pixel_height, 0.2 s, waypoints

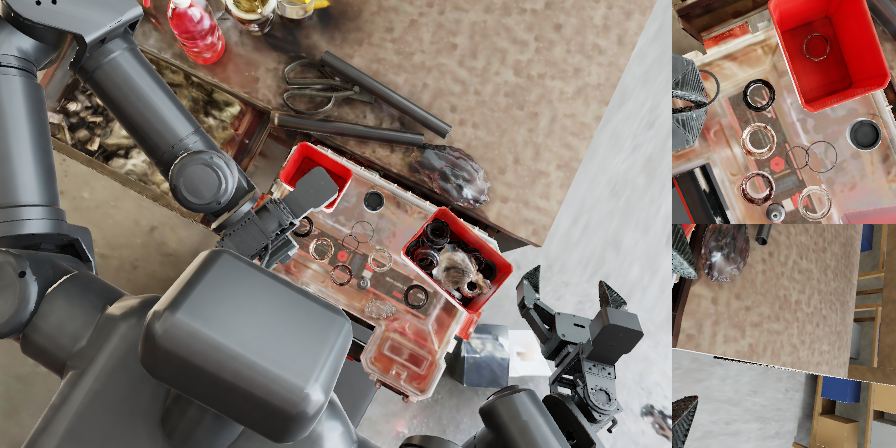R 368 878 55, 21 58 78, 97 -2 -25, 95. L -90 963 102, 7 100 6, 63 0 -78, 3. Camera 1061, 0 99 14, 100 0 0

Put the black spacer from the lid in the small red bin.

L293221130501498498497
